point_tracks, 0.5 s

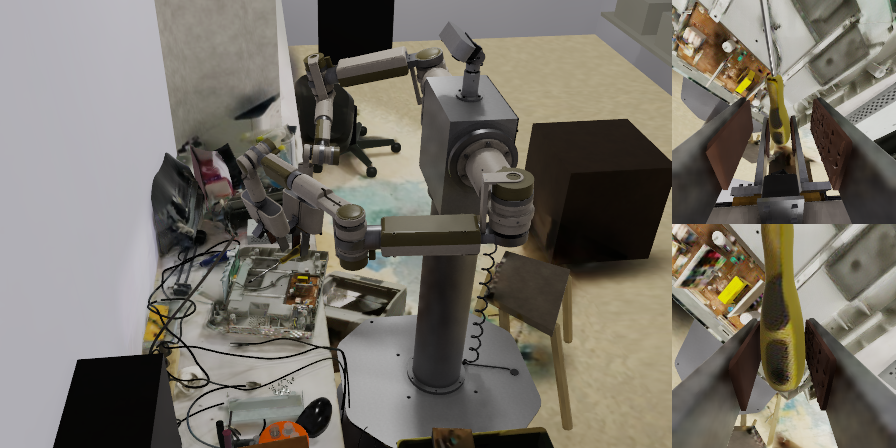R -105 73 2012, -8 88 46, -66 -39 64, 29. L -161 52 1944, 23 67 71, -65 -44 62, 43. Camera 1296, 0 -83 -56
0: (302.6, 212.2, 1.956)
1: (305.4, 252.4, 1.996)
2: (294.8, 245.4, 2.027)
10: (266.3, 213.7, 1.859)
11: (272.5, 237.5, 1.964)
12: (285.8, 247.6, 1.925)

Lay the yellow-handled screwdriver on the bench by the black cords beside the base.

0: (302.6, 212.2, 1.956)
1: (302.3, 250.3, 2.005)
2: (298.0, 247.4, 2.018)
10: (271.1, 224.3, 1.877)
11: (276.4, 247.5, 1.981)
12: (290.2, 257.4, 1.944)
